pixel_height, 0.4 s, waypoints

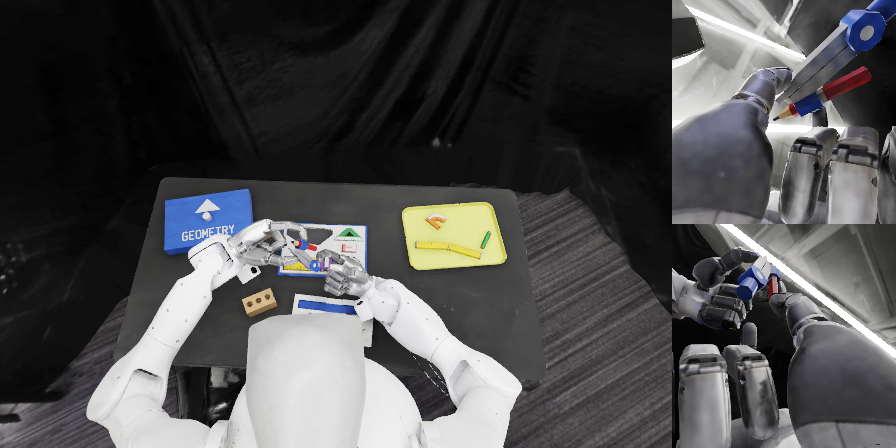R -23 909 325, -55 -81 -19, 75 -38 -54, 28, tips -45 -78 198, -43 -112 198, -22 -77 99, -3 -78 93, 16 -85 82. L -83 812 324, 92 -5 -39, 38 -12 92, 36, tips -50 71 198, -51 117 198, -28 75 100, -8 77 94, 9 86 86. Camera 1154, 0 90 43, 100 0 0

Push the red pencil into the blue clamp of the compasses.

R326265244495500502503t500500500i500500500m500500500 L297248346500497497494t500500500i500500500r500500500l500500500
